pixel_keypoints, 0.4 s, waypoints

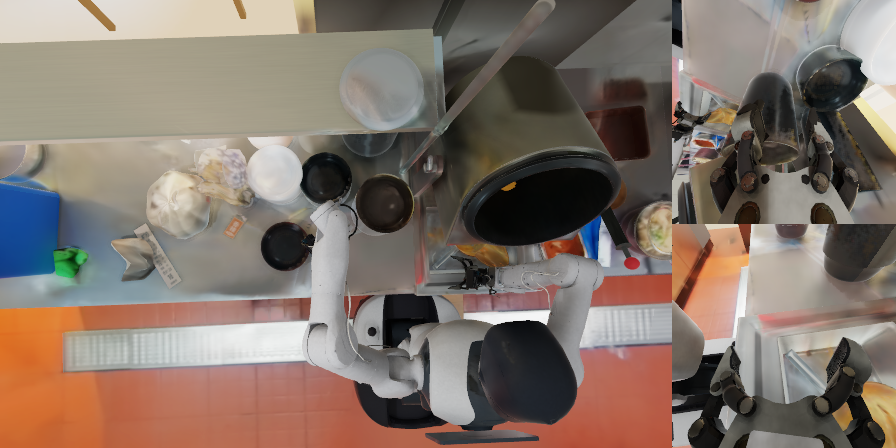R 448 192 1498, -94 -7 33, 10 -99 6, 121. L -4 -9 1250, 3 -1 100, -65 -76 2, 54. Camera 1579, 0 -7 -100

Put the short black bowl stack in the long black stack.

R643576500 L496467623495451609506479612
